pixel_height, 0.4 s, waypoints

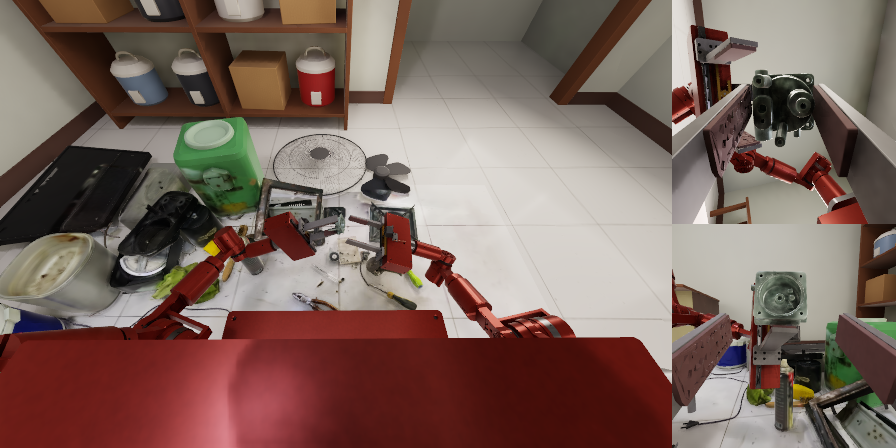R 45 522 355, -95 -30 12, 13 0 99, 70. L -1 502 358, 94 -32 12, -33 -94 3, 39. Base. Camera 884, 0 81 58, 100 0 0

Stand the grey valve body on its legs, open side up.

R341229369500499500501 L336225382500500500495 B500500500
